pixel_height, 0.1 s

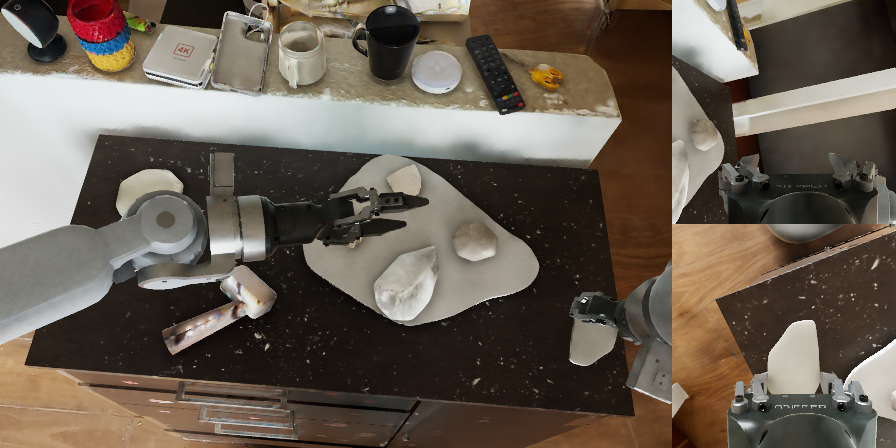R 363 784 244, 7 96 26, -91 -4 41, 60. L 93 622 332, 97 16 18, 19 -97 -16, 85. Camera 862, 0 89 45, 100 0 0

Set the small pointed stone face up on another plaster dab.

R587311092508501515459 L413213241500500500499
